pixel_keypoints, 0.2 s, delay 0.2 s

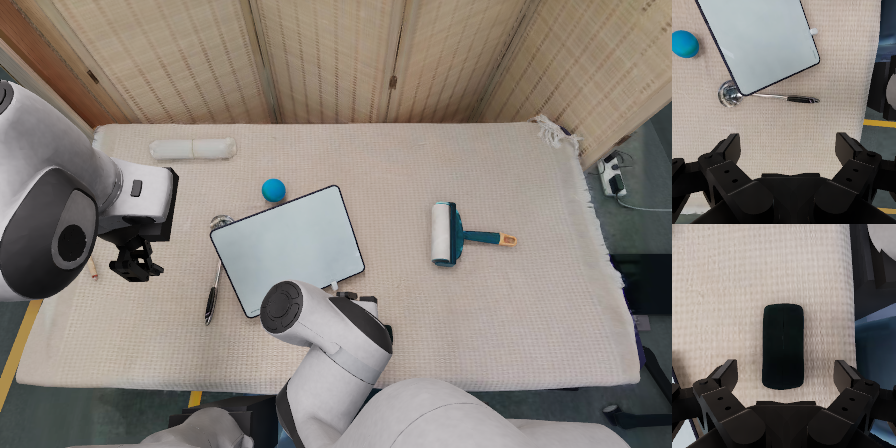R 44 227 746, 35 37 86, -4 92 -38, 85. L -282 30 579, 1 37 93, 3 93 -37, 85. Camera 870, -1 -38 -92

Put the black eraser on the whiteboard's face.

R509655559526629550526703552
